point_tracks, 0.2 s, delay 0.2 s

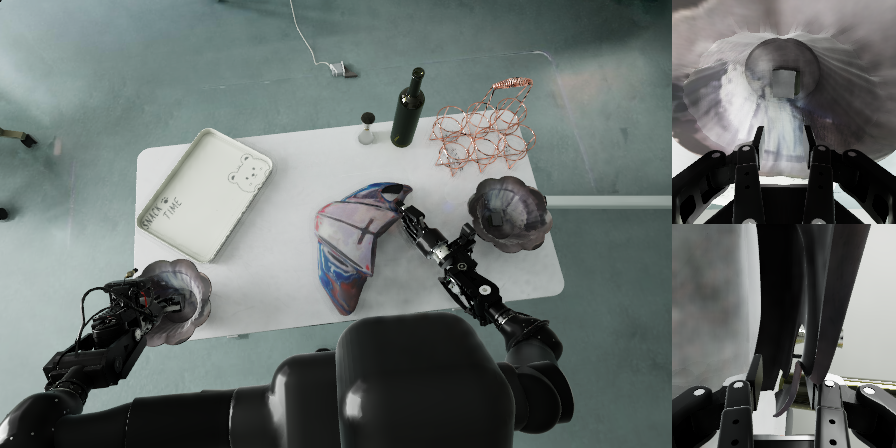R 180 -44 1178, -54 -69 48, -11 -50 -86, 36. L -432 190 1063, -2 -10 99, -100 8 -1, 39. Camera 1166, -1 -31 -95
0: (427.4, 238.6, 1.121)
1: (399.8, 213.5, 1.202)
2: (400.2, 202.8, 1.154)
10: (145.0, 314.0, 0.943)
11: (154.0, 299.9, 1.063)
12: (177.2, 298.0, 1.063)

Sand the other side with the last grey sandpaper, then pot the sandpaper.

0: (436.5, 245.0, 1.105)
1: (408.1, 218.6, 1.185)
2: (409.1, 208.1, 1.137)
10: (136.0, 310.2, 0.892)
11: (146.2, 295.5, 1.011)
12: (171.0, 293.6, 1.011)
